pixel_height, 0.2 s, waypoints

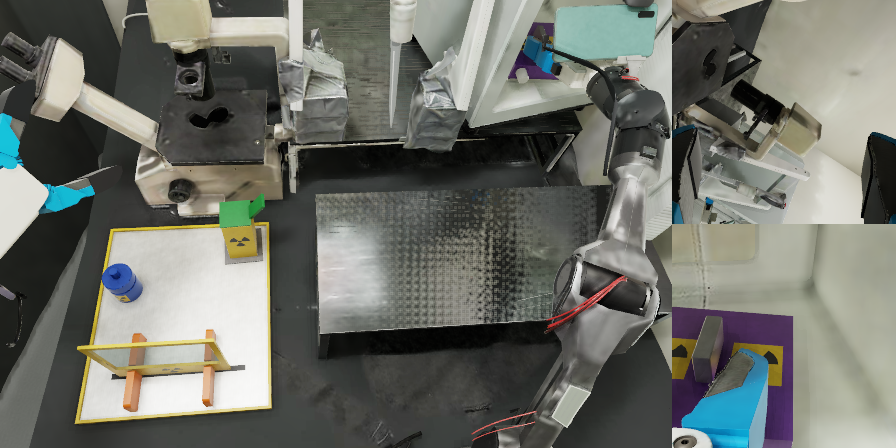R 421 556 736, -5 33 94, 100 2 5, 44. L -315 474 416, 23 16 96, -48 -84 25, 125. Camera 856, 5 86 51, 100 -6 0

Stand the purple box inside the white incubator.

R553044323503504499501 L073128382500500500501
